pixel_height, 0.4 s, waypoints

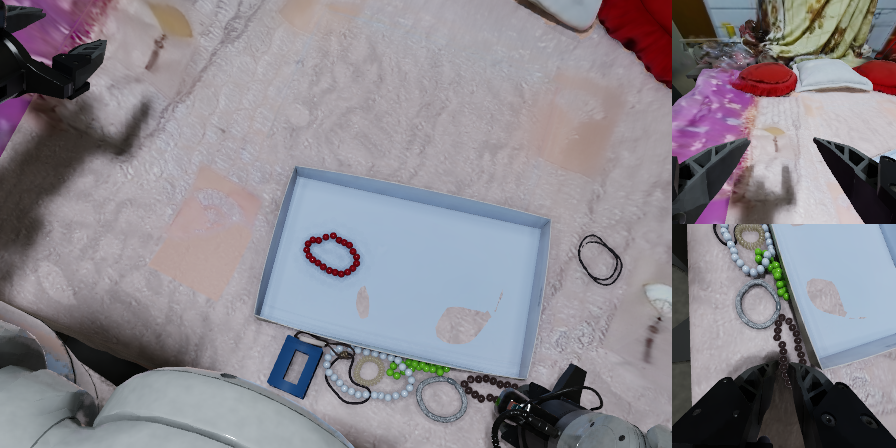R 219 923 65, -21 93 31, 51 -17 84, 17. L -298 703 455, 39 56 73, 88 0 -47, 79. Camera 942, 0 95 31, 100 0 0

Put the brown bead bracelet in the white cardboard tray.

R514408015501501501486
